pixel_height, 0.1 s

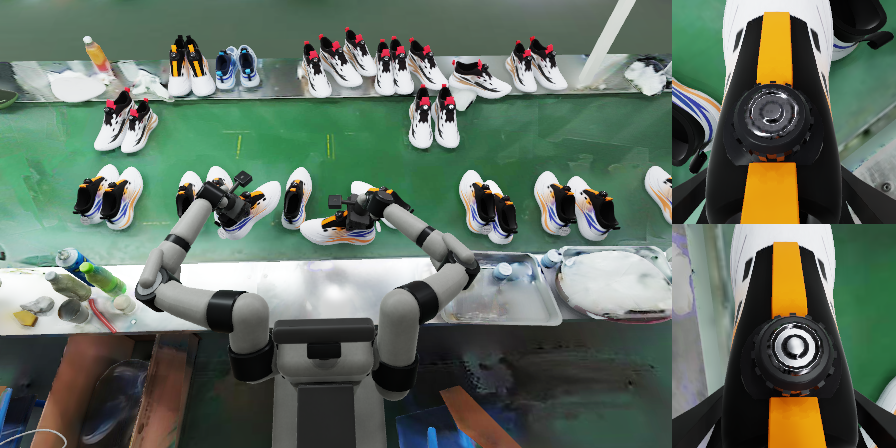R 59 1204 668, -35 94 1, 6 1 100, 61. L -303 1155 683, 23 93 28, 80 -2 -60, 62. Camera 1315, 1 88 48, 100 -1 0

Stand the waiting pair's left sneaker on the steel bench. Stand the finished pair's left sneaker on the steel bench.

R347222120501486500459 L237211172501519502460
